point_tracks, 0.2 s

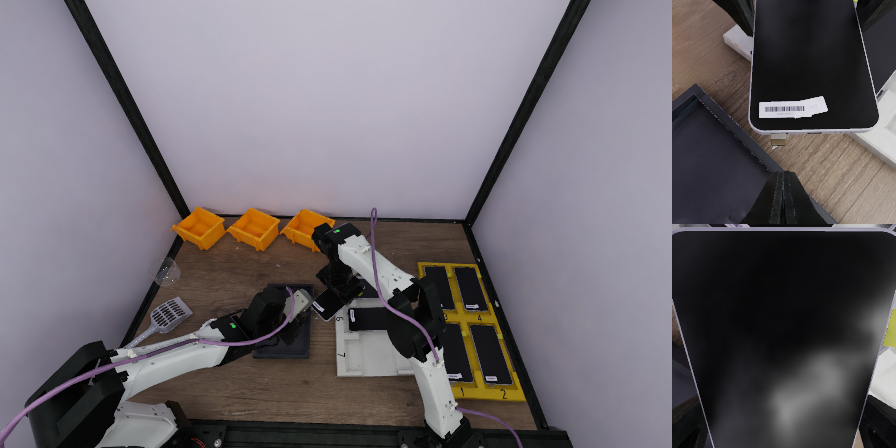R 8 205 846, -1 70 71, 69 52 -50, 76. L -90 254 797, 54 8 84, 68 54 -49, 0. Camera 859, 1 -69 -73
0: (339.7, 269.6, 0.761)
1: (327.7, 283.3, 0.870)
2: (350.4, 304.4, 0.822)
10: (272.0, 324.6, 0.697)
11: (305.7, 318.0, 0.792)
12: (301.2, 313.0, 0.802)

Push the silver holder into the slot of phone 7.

0: (339.7, 269.7, 0.761)
1: (332.4, 287.7, 0.860)
2: (345.4, 299.7, 0.833)
10: (274.8, 323.7, 0.706)
11: (308.2, 316.6, 0.801)
12: (303.7, 311.6, 0.811)
